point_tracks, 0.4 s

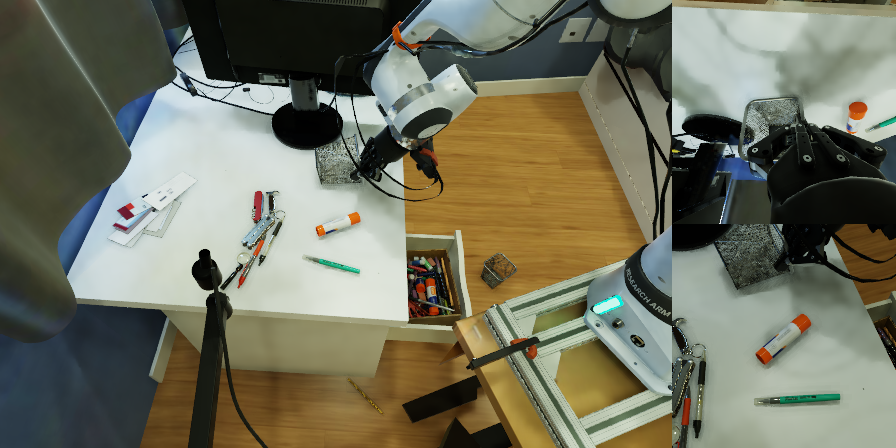R 50 -119 999, -56 44 70, -4 83 -55, 3. Camera 800, 0 -57 -83
0: (387.9, 147.7, 0.915)
1: (356.3, 172.1, 1.006)
2: (356.2, 179.3, 0.993)

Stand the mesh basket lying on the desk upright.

0: (381.5, 135.8, 0.872)
1: (359.4, 163.5, 0.976)
2: (360.6, 170.5, 0.968)
